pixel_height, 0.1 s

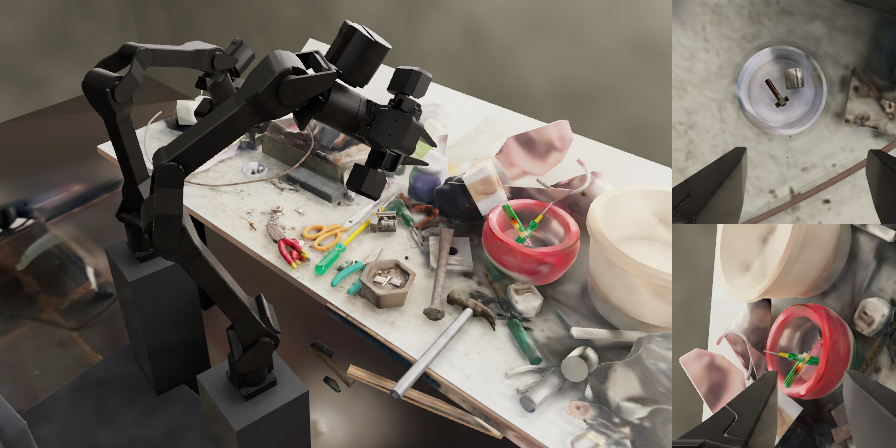R 128 470 810, 79 56 23, -40 77 -50, 24. L -218 744 1354, 21 93 30, 89 -5 -45, 45. Camera 872, 0 59 80, 100 0 0

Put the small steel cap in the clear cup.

R425152402500500500501 L242136133500500501499
